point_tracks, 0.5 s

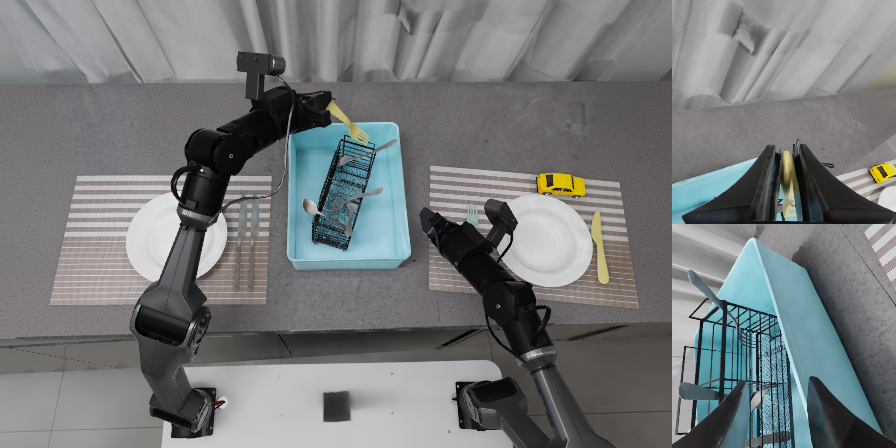R 177 -9 871, -38 -55 74, 56 50 66, 31. L -21 -213 778, 64 -48 60, 76 28 -59, 6. Camera 958, 2 -37 -93
0: (467.1, 257.1, 0.782)
1: (423.5, 212.0, 0.854)
2: (435.1, 225.8, 0.888)
10: (272.2, 122.9, 0.706)
11: (329.1, 98.8, 0.770)
12: (317.7, 97.0, 0.785)

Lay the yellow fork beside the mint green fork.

0: (441.5, 253.5, 0.757)
1: (398.6, 197.4, 0.800)
2: (395.7, 217.2, 0.842)
10: (301.9, 175.3, 0.688)
11: (356.2, 127.2, 0.724)
12: (346.3, 121.3, 0.730)
